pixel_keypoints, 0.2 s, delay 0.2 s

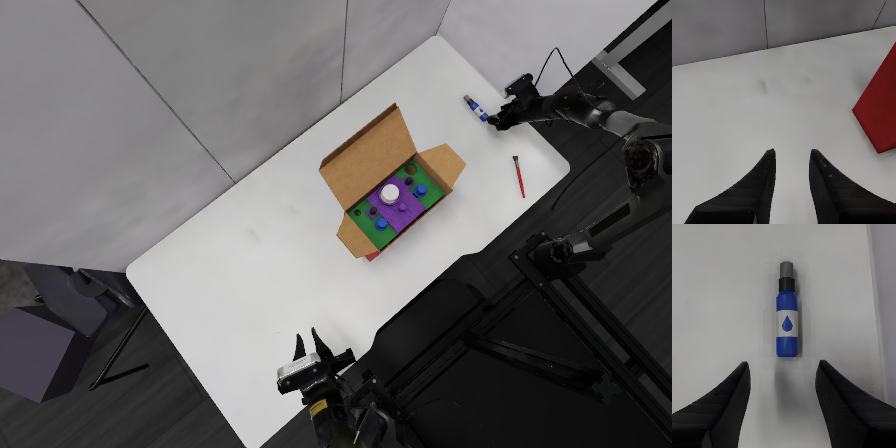R 465 -314 962, -31 -20 93, 80 -59 14, 48. L -56 224 658, -30 -57 77, 92 -39 6, 24. Camera 948, 1 -20 -98

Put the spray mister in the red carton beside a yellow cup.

R689332528648346525663329523 L488758500481665500464676500
